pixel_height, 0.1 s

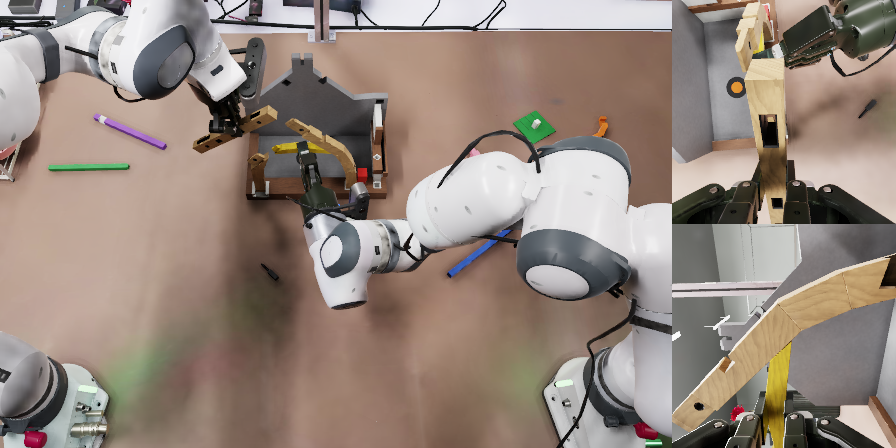R -59 962 656, -27 -1 96, 0 100 1, 16. L -181 862 641, 16 99 1, -9 2 -100, 19. Camera 1147, 1 89 45, 100 -1 0

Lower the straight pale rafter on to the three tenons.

R303151185500500500484 L250123269497493491481
